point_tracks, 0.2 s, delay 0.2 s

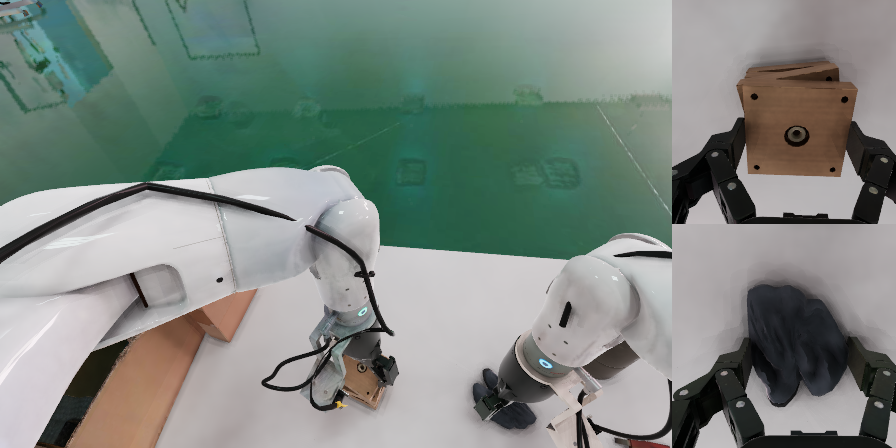R 294 320 618, 12 65 75, -89 40 -21, 73. L 47 263 625, 11 65 75, -83 -36 44, 79. Camera 712, -12 -65 -75
0: (519.6, 382.7, 0.527)
1: (521.0, 389.9, 0.627)
2: (479.5, 416.5, 0.608)
10: (357.5, 343.0, 0.535)
11: (339.3, 354.7, 0.647)
12: (386.2, 384.3, 0.604)

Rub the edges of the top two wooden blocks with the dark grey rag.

0: (519.4, 382.1, 0.526)
1: (511.6, 394.5, 0.622)
2: (488.2, 409.7, 0.611)
10: (357.5, 343.0, 0.535)
11: (348.5, 360.5, 0.638)
12: (376.0, 377.9, 0.613)
